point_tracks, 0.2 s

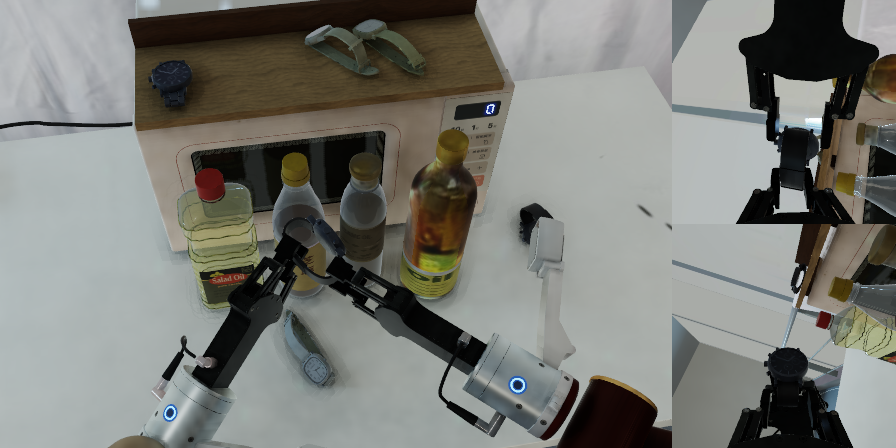R 7 51 681, -84 -49 23, 5 36 93, 38. L -43 26 690, 53 -85 8, 20 22 95, 22. Camera 833, 0 -60 -80
0: (454.4, 346.0, 0.654)
1: (341.9, 269.2, 0.654)
2: (344.2, 286.9, 0.708)
10: (224.2, 359.4, 0.681)
11: (297.2, 255.2, 0.711)
12: (285.5, 247.2, 0.670)

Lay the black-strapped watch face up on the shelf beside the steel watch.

0: (448.4, 341.9, 0.654)
1: (336.0, 265.1, 0.654)
2: (338.6, 283.1, 0.709)
10: (224.3, 359.3, 0.681)
11: (294.4, 253.1, 0.700)
12: (288.9, 249.3, 0.681)
